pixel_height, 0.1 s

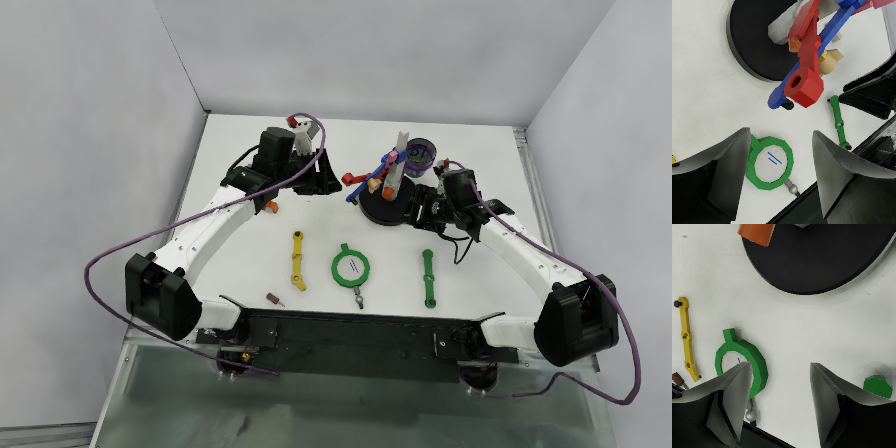R 198 797 434, -42 75 51, 88 48 1, 49. L -17 691 477, 65 55 52, 75 -54 -38, 51. Camera 930, 0 88 47, 100 0 0

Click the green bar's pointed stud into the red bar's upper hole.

R421232113475494477501 L332177269485488476501
